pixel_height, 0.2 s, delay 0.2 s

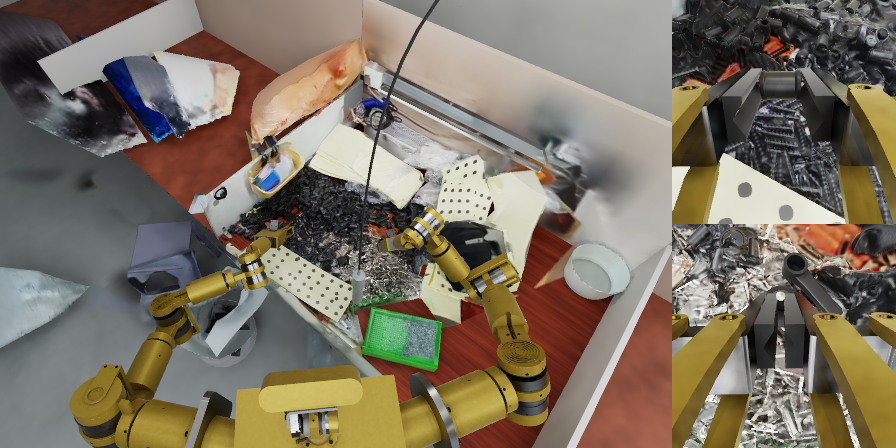R 158 1240 717, -10 89 44, 98 1 19, 4. L -215 1248 824, 17 66 73, 99 -10 -13, 28. Camera 1346, -1 83 55, 100 2 0

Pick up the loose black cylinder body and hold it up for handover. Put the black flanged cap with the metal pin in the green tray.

R385275103501511500496 L288229122513528489473
